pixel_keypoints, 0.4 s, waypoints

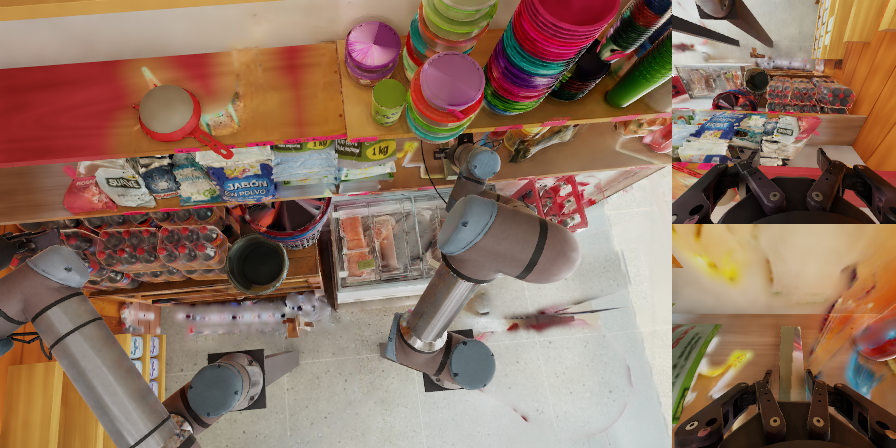R 362 -238 1335, -5 -27 96, 100 -9 2, 55. L -610 20 837, -4 -24 97, -99 11 -1, 88. Camera 1264, 0 -27 -96

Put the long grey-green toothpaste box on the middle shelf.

R620397518604391517613390516 L157541500174519500230510500
